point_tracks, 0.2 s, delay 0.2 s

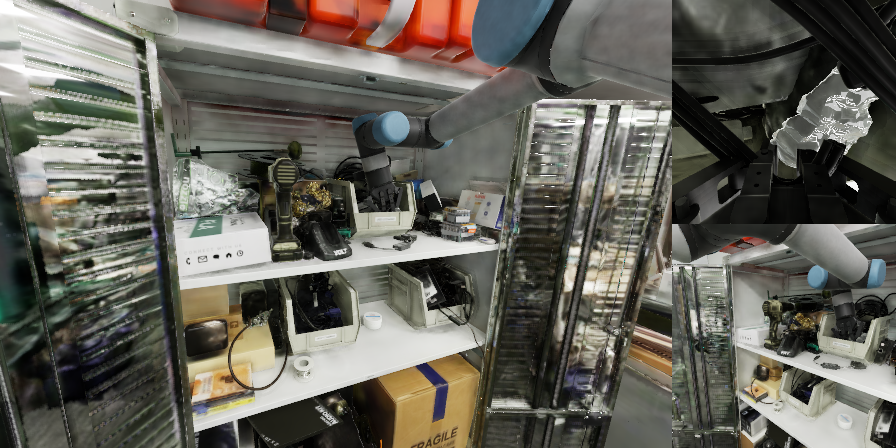R 162 -20 832, 28 93 25, 90 -35 27, 14. Camera 527, 2 -98 -20
0: (379.3, 179.7, 0.803)
1: (384.2, 219.3, 0.827)
2: (393.4, 215.6, 0.837)

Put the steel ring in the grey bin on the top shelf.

0: (379.6, 179.7, 0.803)
1: (382.5, 220.1, 0.826)
2: (395.5, 214.9, 0.839)
